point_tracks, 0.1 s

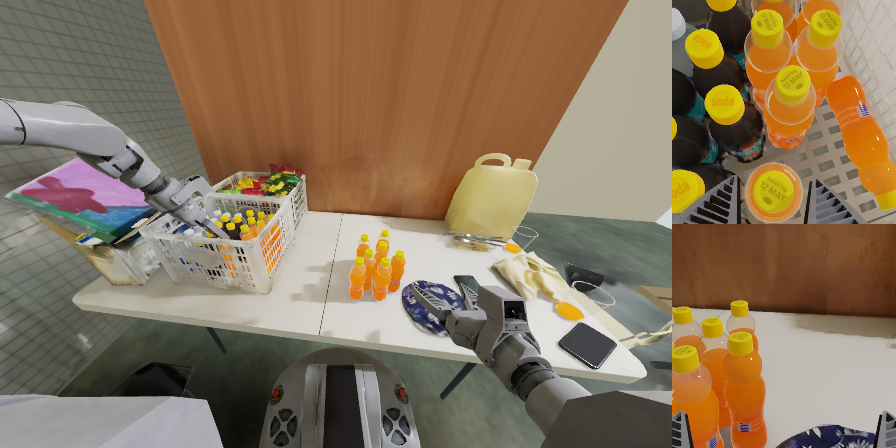R 269 170 506, -3 -20 98, 100 0 3, 119. L -409 41 679, 19 57 80, 88 26 -39, 45. Base. Camera 600, 1 -84 -55
0: (470.4, 319.6, 0.388)
1: (411.8, 288.6, 0.504)
2: (463.8, 288.2, 0.508)
10: (193.9, 214.9, 0.583)
11: (226.3, 238.2, 0.667)
12: (214.5, 232.9, 0.692)
base: (0.000, 0.000, 0.000)

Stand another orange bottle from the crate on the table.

10: (194.6, 215.8, 0.587)
11: (226.8, 238.9, 0.670)
12: (214.8, 233.6, 0.695)
